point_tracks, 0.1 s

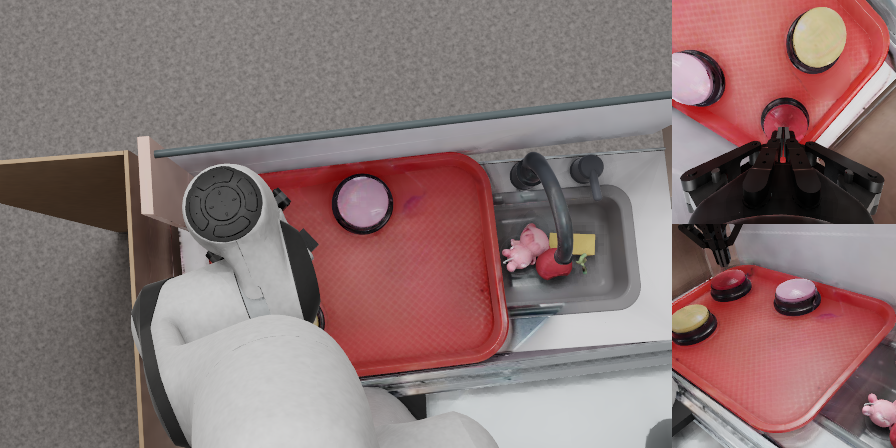R -111 11 969, -3 9 100, -72 69 -9, 1. Camera 1112, -1 -9 -100
0: (244.9, 224.7, 0.849)
1: (258.9, 227.1, 0.969)
2: (247.2, 238.1, 0.968)

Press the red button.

0: (238.8, 222.6, 0.868)
1: (253.6, 226.9, 0.989)
2: (242.5, 237.0, 0.987)
